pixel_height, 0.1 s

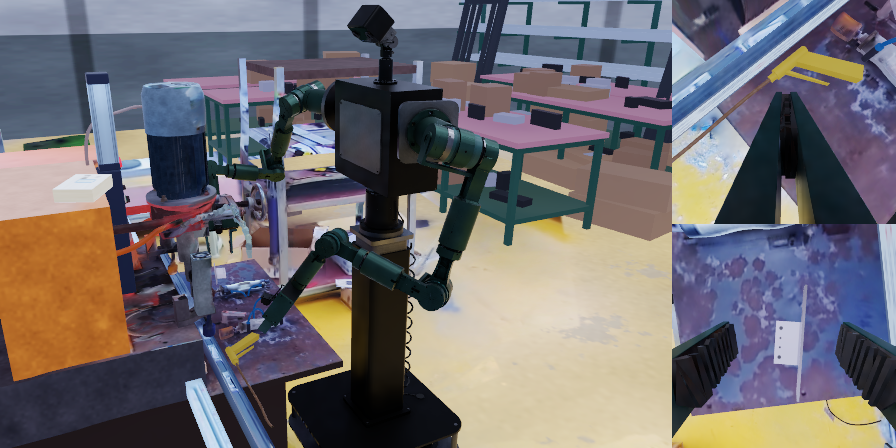R -409 805 1931, 12 93 -35, -95 0 -31, 70. L -186 782 1358, -54 83 16, 27 -1 96, 0. Base. Camera 904, 0 34 94, 100 0 0

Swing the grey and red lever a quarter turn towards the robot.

R220251099500500500499 L259319118500500499500 B500500500
